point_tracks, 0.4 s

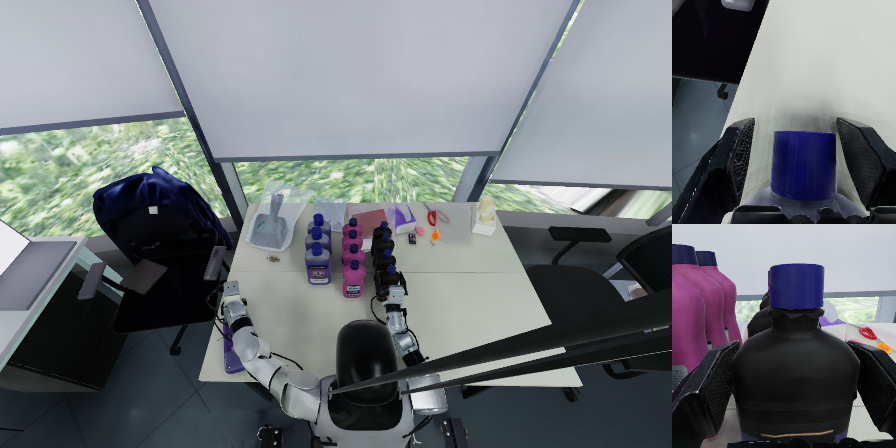R 188 177 980, 0 -86 52, 100 1 1, 73. L -380 295 1042, -32 9 94, 94 -12 33, 56. Camera 1010, -1 -64 -76
0: (393.1, 309.0, 0.918)
1: (376.4, 274.3, 0.979)
2: (402.7, 274.5, 0.980)
10: (233.6, 309.2, 0.929)
11: (245.0, 300.7, 1.055)
12: (223.5, 305.1, 1.029)

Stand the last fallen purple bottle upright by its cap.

0: (392.9, 309.4, 0.919)
1: (374.5, 274.9, 0.982)
2: (404.0, 275.1, 0.983)
10: (234.2, 309.3, 0.931)
11: (245.8, 301.4, 1.057)
12: (223.9, 305.3, 1.031)
